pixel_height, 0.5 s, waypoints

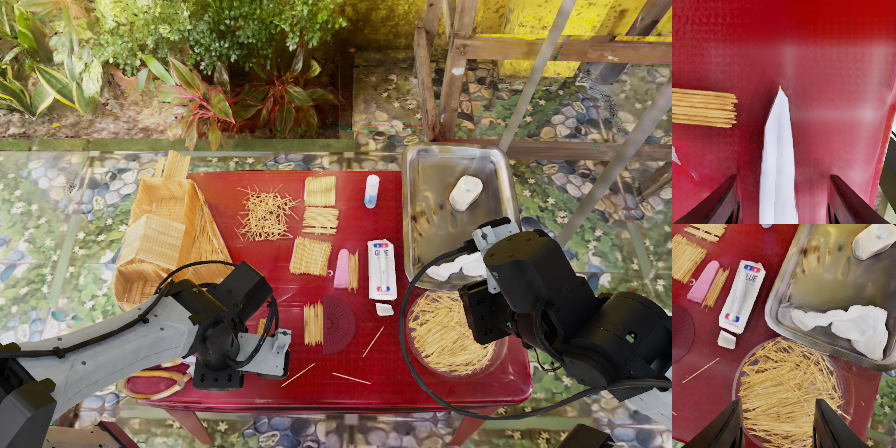R 185 646 266, -21 80 57, 94 0 35, 36. L -167 838 212, 1 100 -1, -1 -1 -100, 44. Camera 856, 0 87 49, 100 0 0

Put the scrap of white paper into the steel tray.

R475289210501498500501 L218352092516495477501
